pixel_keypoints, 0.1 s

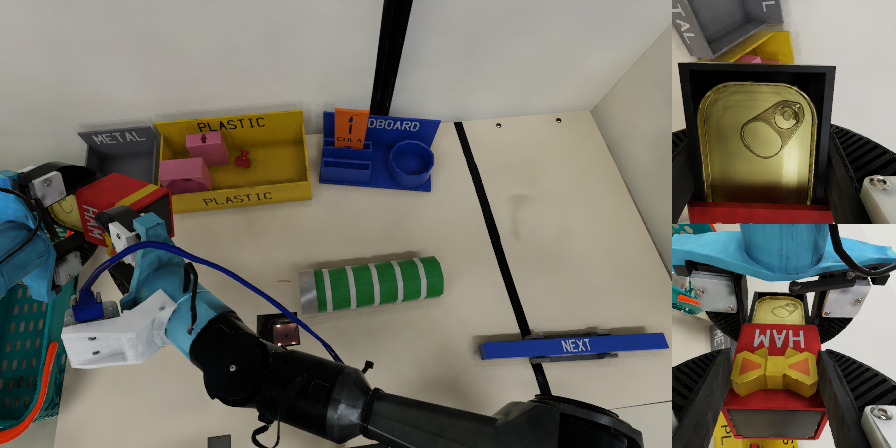R -259 24 465, -76 -44 48, 14 -83 -54, 55. L -326 -26 524, 19 -49 85, 15 -84 -52, 66. Camera 706, 2 -42 -91

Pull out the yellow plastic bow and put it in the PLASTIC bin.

R332618489277554469272518515 L172542493249442513255487474
